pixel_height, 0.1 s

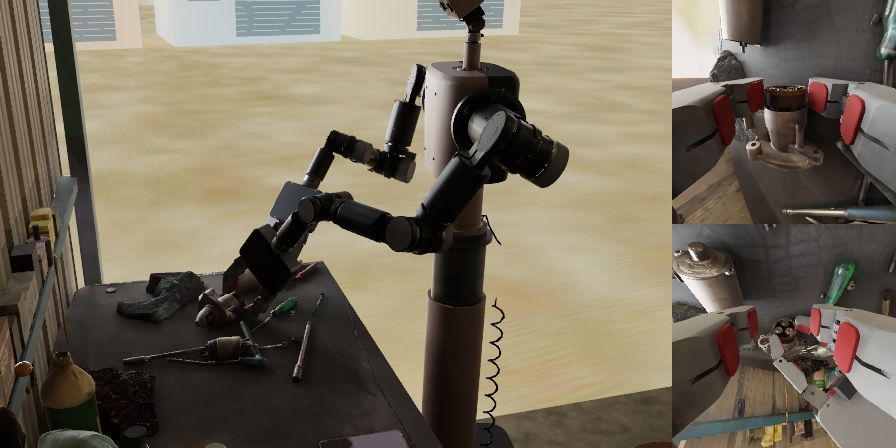R -192 777 1739, -44 77 -46, 73 1 -69, 75. L -258 819 1660, -48 75 45, 59 66 -47, 43. Base. Camera 856, 0 34 94, 100 0 0

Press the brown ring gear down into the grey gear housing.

R265274079500500500499 L237300038500500500507 B500500500
